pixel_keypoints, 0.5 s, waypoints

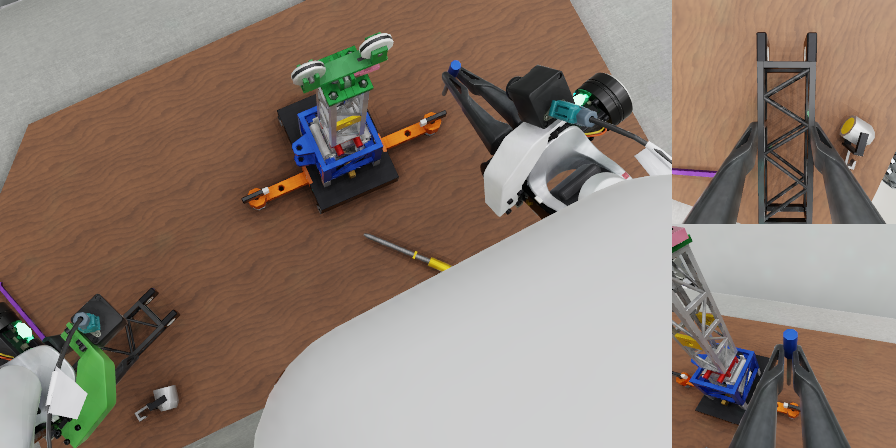R 100 -117 643, -61 -69 39, 78 -61 12, 7. L -201 112 736, 34 -20 92, 72 68 -11, 34. Camera 817, 0 -17 -99

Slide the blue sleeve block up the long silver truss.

R713463481597318484617296483 L214776493297674495283650484
